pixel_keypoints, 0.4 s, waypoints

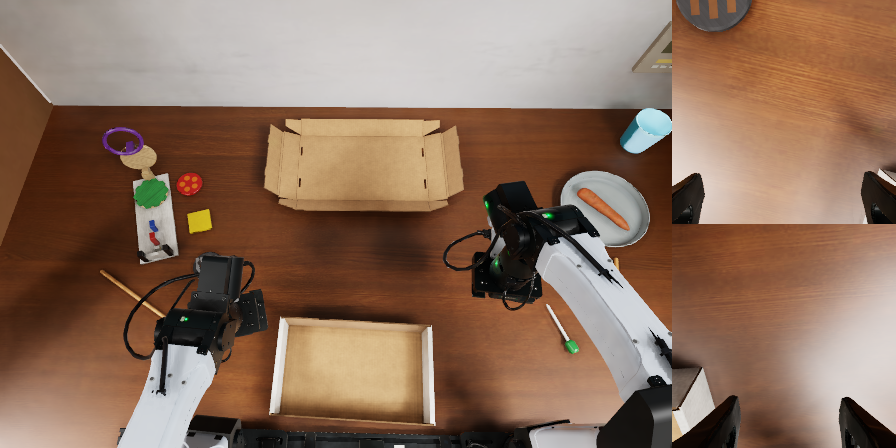R 272 118 760, 4 45 89, 99 10 -9, 50. L -185 158 783, -9 8 99, 98 -17 10, 76. Camera 868, -1 -42 -91

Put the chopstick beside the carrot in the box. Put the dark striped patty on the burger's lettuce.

R729525519680561517715567519 L369633562407592551352610551
